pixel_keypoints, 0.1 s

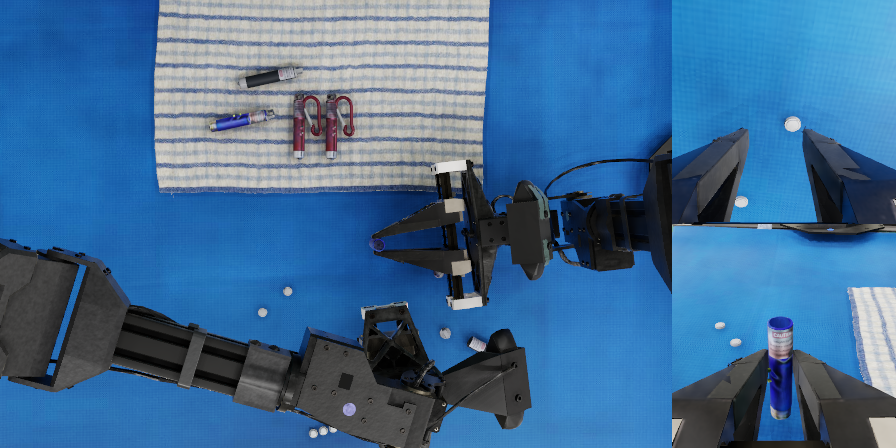R 50 20 800, -99 12 1, -12 -99 -2, 12. L 55 154 827, -2 -1 100, 14 99 2, 28. Camera 860, 1 0 -100

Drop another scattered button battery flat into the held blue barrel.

R661509500548543500547515500 L558756517550752515544682515
